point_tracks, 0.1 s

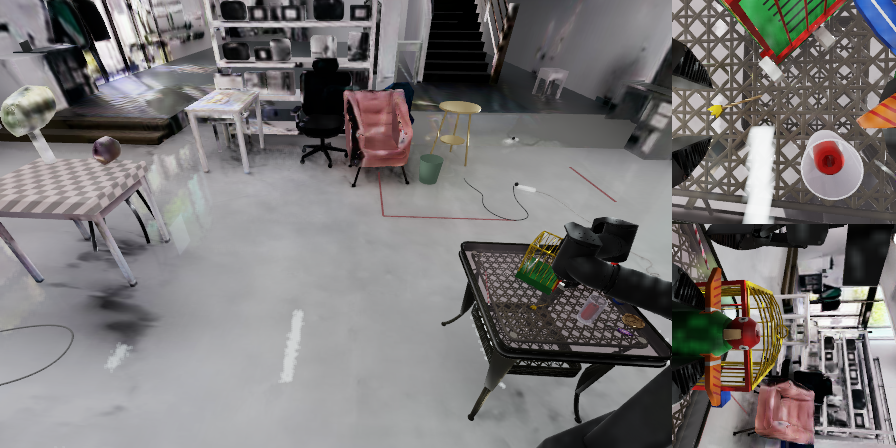R 1058 193 1206, -57 -44 69, 82 -33 47, 35. L 889 226 1207, -2 80 60, -3 59 -80, 41. Camera 1055, 0 -81 -59
0: (646.7, 291.9, 1.123)
1: (604.8, 276.5, 1.193)
2: (610.6, 270.7, 1.219)
10: (579.5, 259.3, 1.135)
11: (568.8, 287.9, 1.182)
12: (560.1, 276.3, 1.231)

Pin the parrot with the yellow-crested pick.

0: (646.7, 291.8, 1.123)
1: (606.7, 274.6, 1.201)
2: (608.8, 272.5, 1.211)
10: (572.4, 264.4, 1.149)
11: (563.0, 292.7, 1.194)
12: (553.3, 281.1, 1.244)
